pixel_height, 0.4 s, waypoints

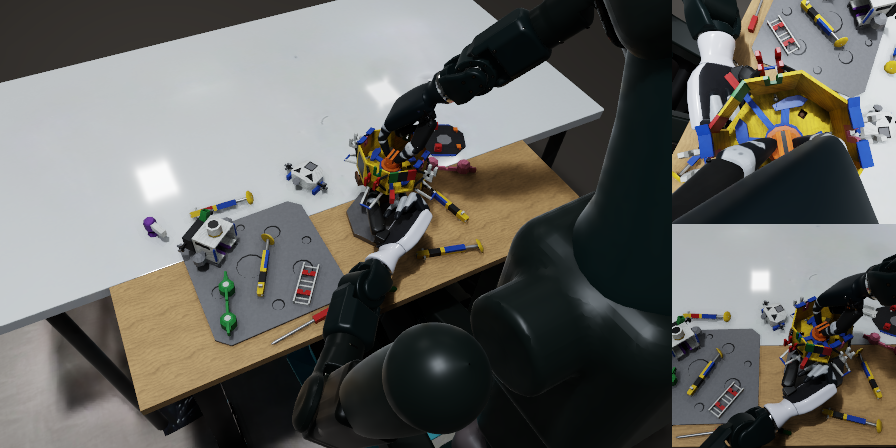R 105 717 734, -33 90 -29, -74 -5 67, 12, tips -32 66 212, -23 96 206, -28 67 143, -46 80 131, -69 89 130. L 105 790 735, -13 -15 98, 96 24 16, 41, tips 6 62 219, 0 122 214, 16 73 153, 34 84 140, 58 94 142. Camera 901, 0 78 63, 100 0 0

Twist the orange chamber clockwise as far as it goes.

R391163176500500501488t500500500 L389187105502500496459t500500500i500500500
